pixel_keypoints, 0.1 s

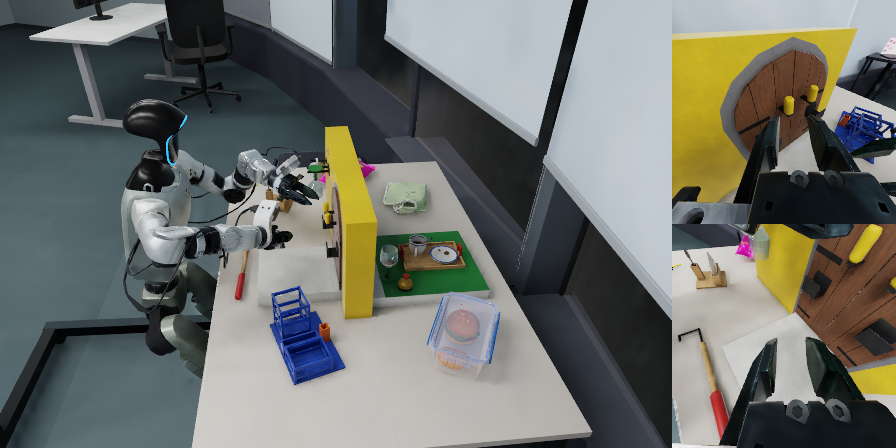R -134 29 1272, 48 -1 88, 87 18 -47, 27. L -63 -63 1290, 83 47 -30, -53 49 -70, 29. Camera 909, 0 -82 -57

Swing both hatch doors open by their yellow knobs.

R431516480456501476472510469 L441434500472470502480459498
